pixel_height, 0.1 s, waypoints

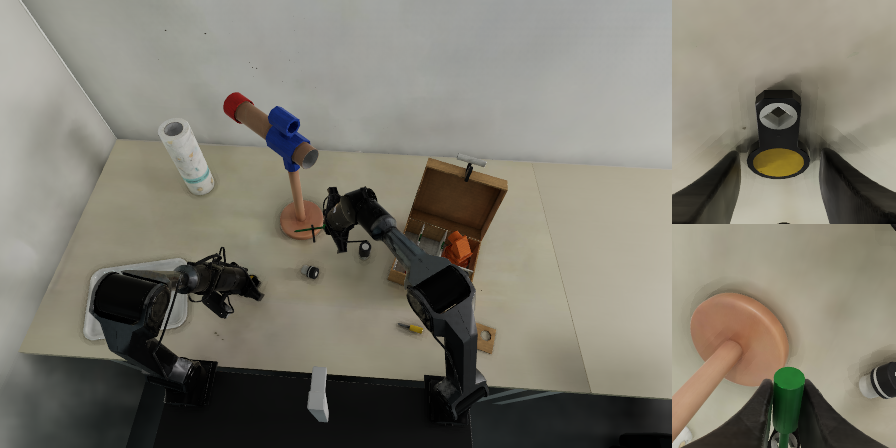R -11 889 482, -29 92 26, 16 31 -94, 15. L -228 1003 375, 25 91 32, -80 1 60, 45. Camera 1021, 1 88 48, 100 -1 0

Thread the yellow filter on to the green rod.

R329226132500500501485 L251280016500502500499
